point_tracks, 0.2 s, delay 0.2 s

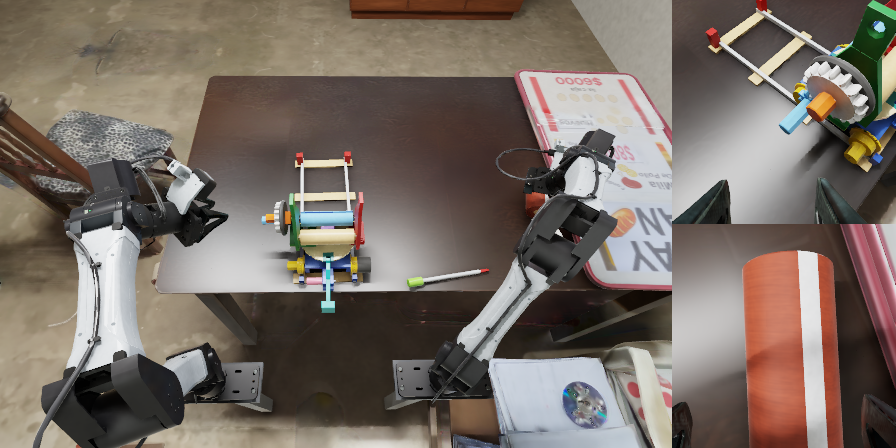R 558 -92 947, 16 9 98, 96 23 -18, 83. L -243 -26 704, 54 -16 83, 71 61 -35, 42. Camera 843, 2 -51 -86
0: (564.2, 180.2, 0.829)
1: (523.0, 185.8, 0.956)
2: (563.5, 193.8, 0.937)
10: (157.6, 219.7, 0.605)
11: (224.2, 220.3, 0.694)
12: (205.8, 201.8, 0.715)

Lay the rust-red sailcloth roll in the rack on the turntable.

0: (567.7, 180.9, 0.824)
1: (526.8, 185.5, 0.952)
2: (568.4, 193.3, 0.931)
10: (157.7, 219.9, 0.605)
11: (224.4, 220.4, 0.694)
12: (205.9, 201.9, 0.715)
